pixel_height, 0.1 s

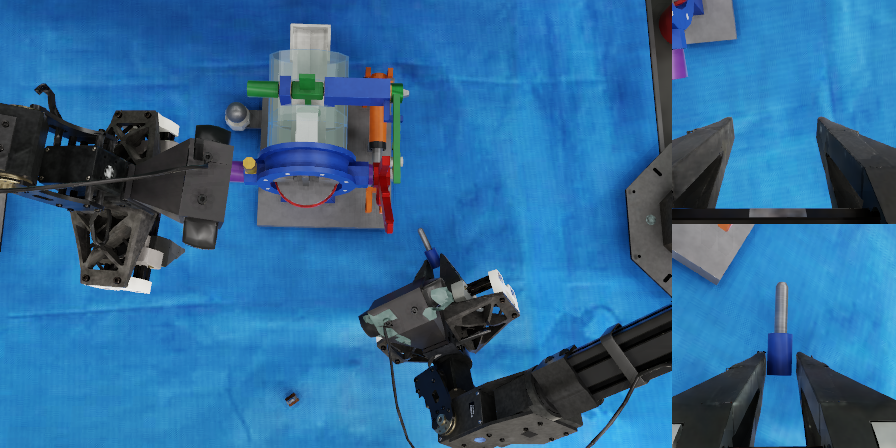R 135 760 113, -1 56 83, 82 -47 33, 12. L -133 617 131, 33 94 -5, -11 -2 -99, 39. Camera 809, 2 98 21, 100 -2 0

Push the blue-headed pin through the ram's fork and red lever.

R439250060506481491488 L180224193
